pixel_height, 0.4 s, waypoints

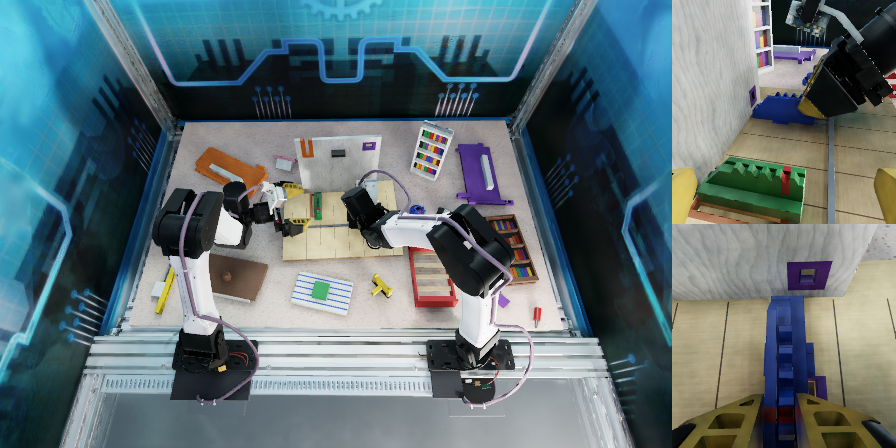R 56 900 542, -7 69 72, 100 4 6, 13. L -108 860 531, 96 10 25, 25 0 -97, 91. Camera 942, -2 88 48, 100 2 0

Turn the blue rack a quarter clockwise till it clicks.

R361209042500501499487 L304206083500500500501
